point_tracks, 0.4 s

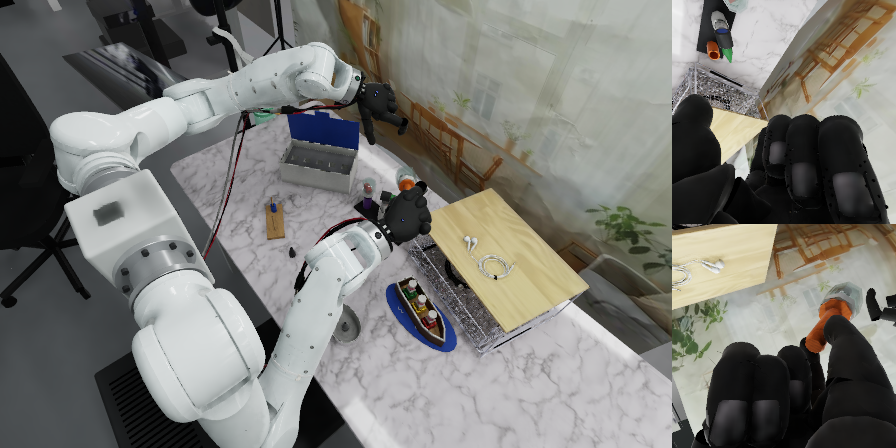R 155 -58 770, 7 -61 79, -97 16 21, 15, tips 6 -129 191, 20 -143 182, 11 -119 114, 15 -111 103, 21 -115 96. L 124 -237 939, 11 61 78, 96 -28 8, 59, tips -48 119 204, -38 186 204, -11 118 119, -7 114 105, 2 117 92. Camera 964, 0 -60 -80
0: (414.6, 232.6, 0.675)
1: (417.4, 195.4, 0.766)
2: (400.8, 198.2, 0.773)
3: (0.006, -0.129, 0.191)
4: (0.020, -0.143, 0.182)
5: (0.011, -0.119, 0.114)
6: (0.015, -0.111, 0.103)
7: (0.021, -0.115, 0.096)
10: (383.5, 90.7, 0.845)
11: (398.2, 128.5, 0.942)
12: (369.2, 136.4, 0.935)
13: (-0.048, 0.119, 0.204)
14: (-0.038, 0.186, 0.204)
15: (-0.011, 0.118, 0.119)
16: (-0.007, 0.114, 0.105)
17: (0.002, 0.117, 0.092)

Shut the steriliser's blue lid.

0: (418.9, 238.8, 0.682)
1: (414.4, 196.6, 0.766)
2: (404.8, 198.0, 0.768)
3: (0.006, -0.128, 0.191)
4: (0.020, -0.144, 0.183)
10: (373.8, 79.4, 0.876)
11: (388.7, 116.8, 0.975)
12: (361.4, 126.7, 0.960)
13: (-0.047, 0.120, 0.204)
14: (-0.037, 0.186, 0.204)
